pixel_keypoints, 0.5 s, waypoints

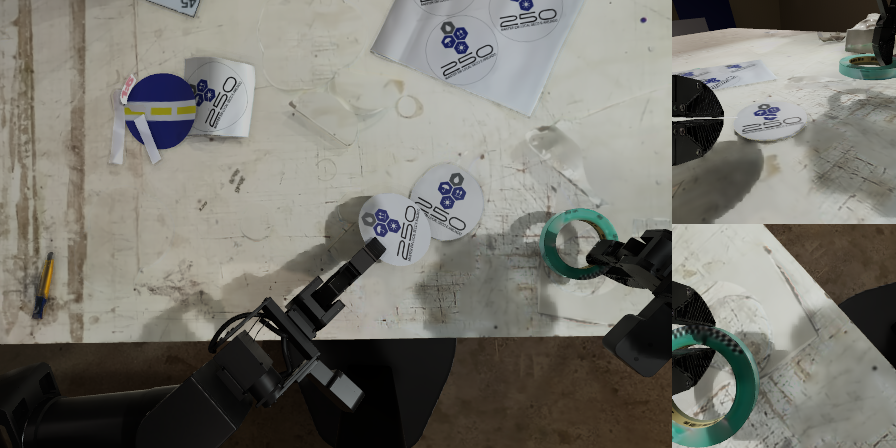R 400 58 611, 7 4 100, -76 -64 8, 19. L 58 37 616, 68 -58 46, -30 36 88, 0. Camera 705, -7 -3 -100

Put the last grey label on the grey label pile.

R823566500772564501760551498 L543547480596490484602484491
